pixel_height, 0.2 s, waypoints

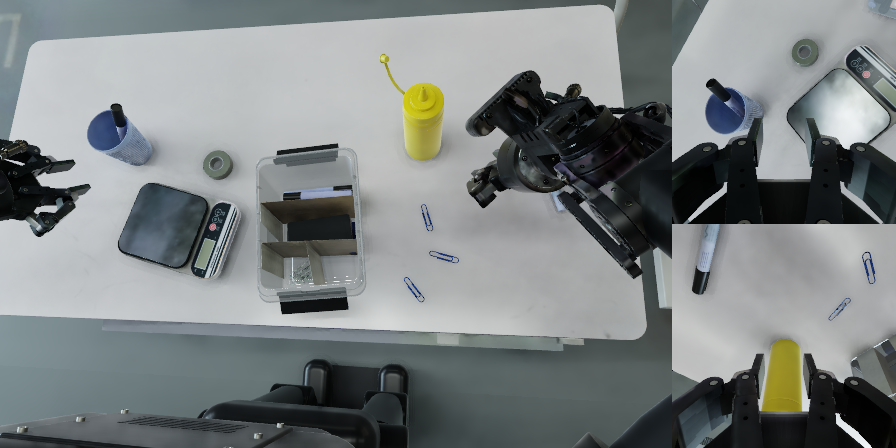R 109 694 259, -22 92 31, -74 5 -67, 38. L -487 614 248, 25 86 45, 50 29 -82, 38. Camera 851, -16 95 25, 99 16 0

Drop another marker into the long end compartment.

R511173135499513500501 L073178237500500500501
